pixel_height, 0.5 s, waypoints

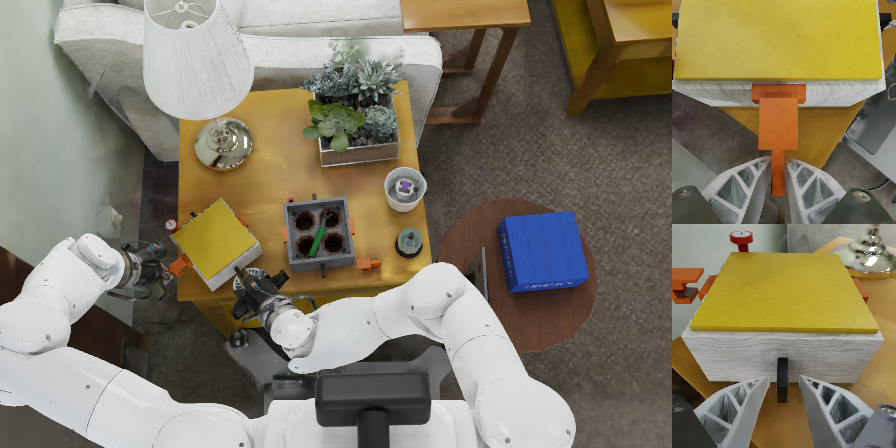R -224 1374 386, -52 57 63, 77 0 64, 29. L -398 1354 388, 26 94 22, 64 0 -77, 8. Camera 1423, -1 94 35, 100 1 0

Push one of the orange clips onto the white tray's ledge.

R241274038500500500501 L167275069500500500492
